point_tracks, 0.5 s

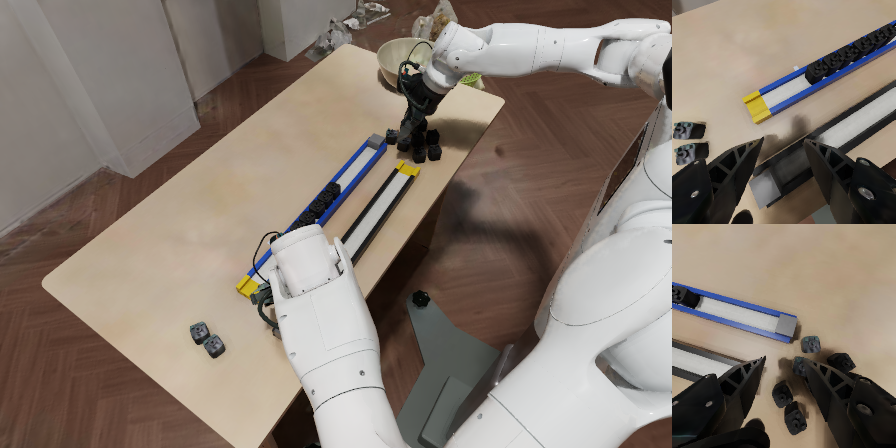R 166 -235 1114, -37 50 78, 28 -74 61, 51. L -95 128 824, -23 27 94, 89 -34 31, 51. Camera 799, 0 -62 -78
0: (425.1, 99.6, 1.021)
1: (397.6, 141.7, 1.093)
2: (402.8, 125.0, 1.136)
10: (294.9, 282.3, 0.711)
11: (303.2, 283.9, 0.834)
12: (269.2, 298.4, 0.813)

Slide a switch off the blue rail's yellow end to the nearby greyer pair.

0: (403.4, 94.1, 1.011)
1: (376.0, 133.1, 1.094)
2: (389.3, 118.2, 1.132)
10: (278.9, 256.7, 0.736)
11: (299.9, 268.1, 0.854)
12: (263.8, 270.1, 0.847)
